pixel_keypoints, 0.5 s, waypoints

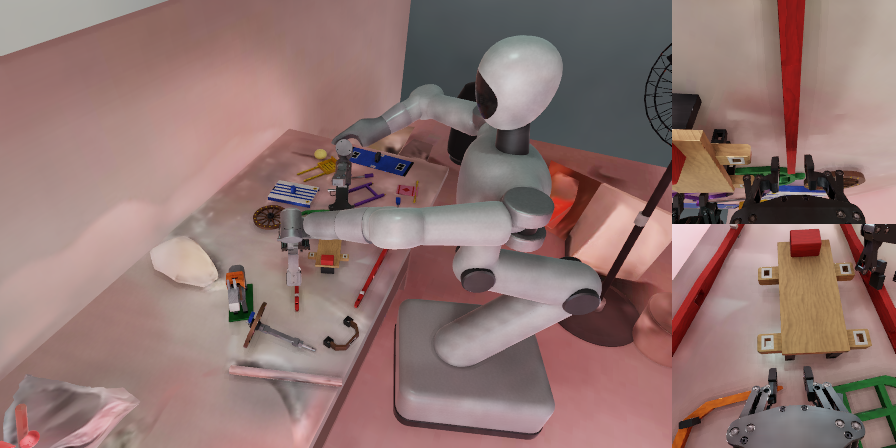R 16 -3 1455, -5 100 -6, -100 -5 6, 28. L -131 82 1369, -4 31 95, -100 6 -6, 28. Camera 1016, 0 -75 -66

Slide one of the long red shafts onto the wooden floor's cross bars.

R506448500511499500499498500 L459526525455542523466540522
